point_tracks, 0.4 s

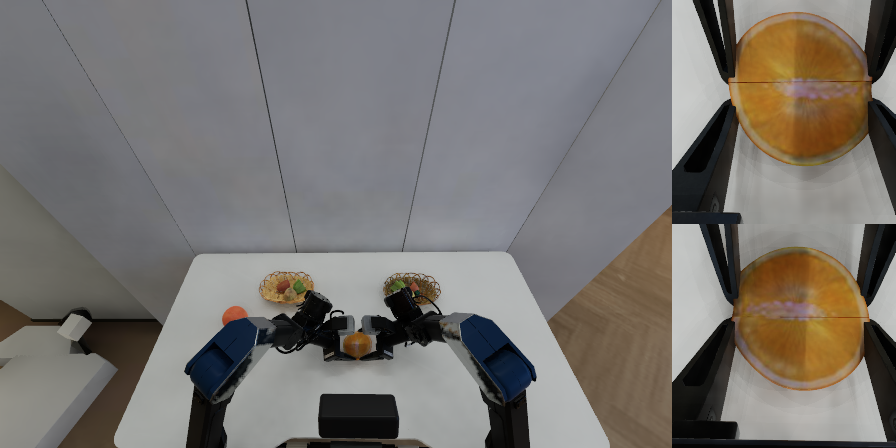R 74 340 819, -75 47 47, -2 -72 70, 72. L 43 344 820, 77 44 46, 1 71 -70, 71. Camera 863, -3 -70 -71
0: (398.4, 331.7, 0.763)
1: (363.7, 361.3, 0.787)
2: (361.0, 328.5, 0.851)
10: (317.7, 333.8, 0.765)
11: (352.1, 362.0, 0.789)
12: (350.6, 329.6, 0.852)

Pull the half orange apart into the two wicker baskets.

0: (398.4, 331.7, 0.763)
1: (363.6, 359.5, 0.790)
2: (361.2, 330.0, 0.848)
10: (317.7, 333.9, 0.765)
11: (352.0, 360.0, 0.792)
12: (350.6, 331.3, 0.849)
